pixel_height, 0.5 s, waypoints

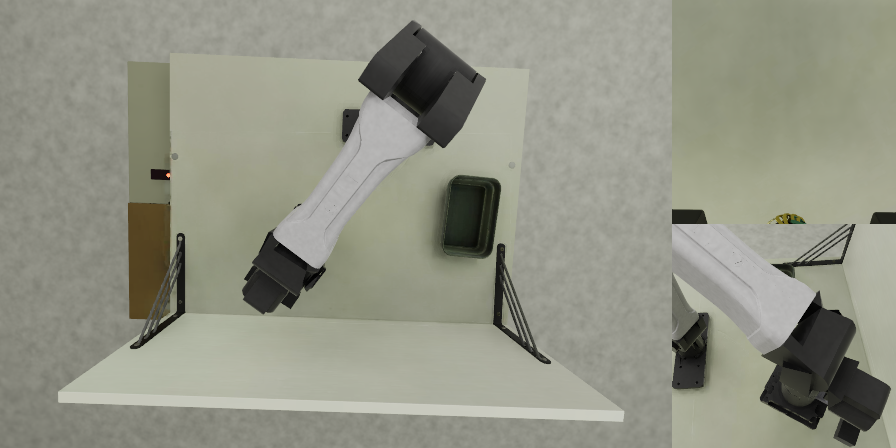R -28 629 -38, 1 100 1, -83 0 55, 30. Camera 717, 1 100 -8, 100 -1 0

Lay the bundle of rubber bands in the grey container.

R425222094501467501493
